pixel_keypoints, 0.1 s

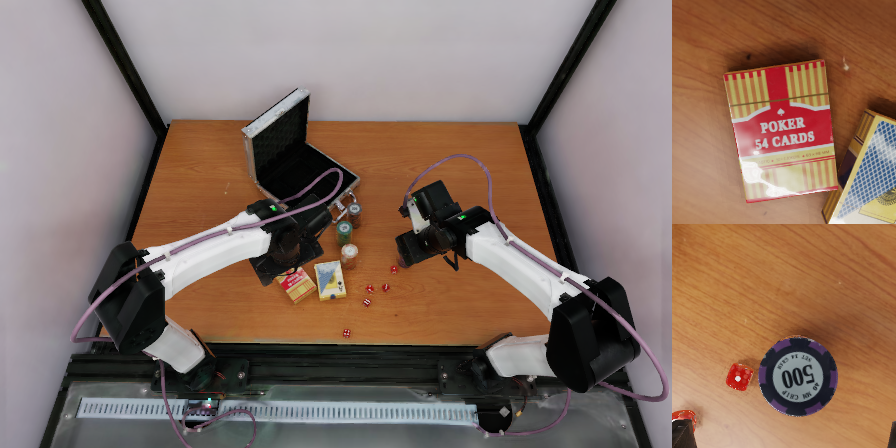R 180 48 923, -17 16 97, 91 -36 22, 66. L -105 87 902, -5 31 95, 86 -46 20, 89. Camera 934, -1 -52 -85

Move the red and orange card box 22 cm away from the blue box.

R603524496566544498596523496 L453539498475544499433581492
